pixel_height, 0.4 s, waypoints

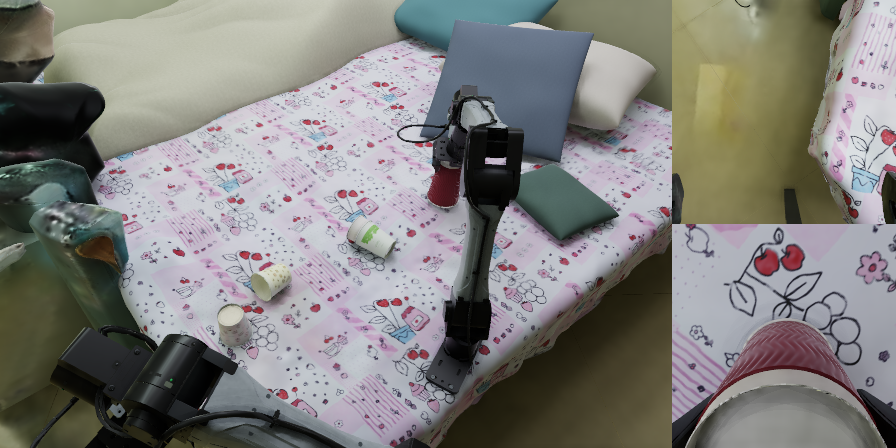R 296 797 993, -2 94 33, 99 5 -10, 66. L -238 618 255, -38 89 26, 52 -2 85, 98. Camera 901, 0 71 70, 100 0 0

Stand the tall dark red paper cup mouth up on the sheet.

R459127228503500500498 L149424283
